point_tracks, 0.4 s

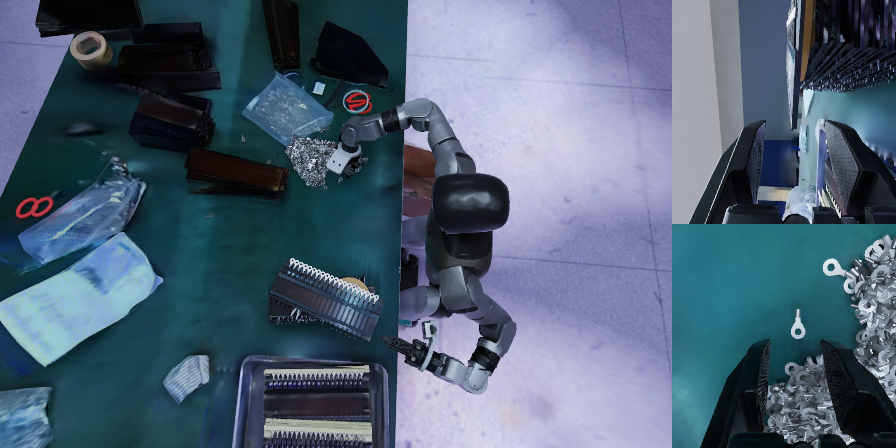R 22 -153 1277, -17 59 79, -85 -49 19, 32. L 122 274 1021, -90 -41 14, 1 29 96, 38. Camera 1208, -1 -30 -95
0: (351.4, 143.9, 1.183)
1: (350.8, 177.4, 1.273)
2: (336.1, 169.3, 1.282)
10: (432.7, 359.8, 1.005)
11: (385.2, 337.7, 1.049)
12: (387.7, 336.9, 0.994)

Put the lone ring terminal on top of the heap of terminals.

0: (351.3, 143.1, 1.182)
1: (350.0, 176.4, 1.272)
2: (335.6, 168.1, 1.282)
10: (432.7, 359.9, 1.005)
11: (385.3, 337.7, 1.049)
12: (387.7, 336.8, 0.994)
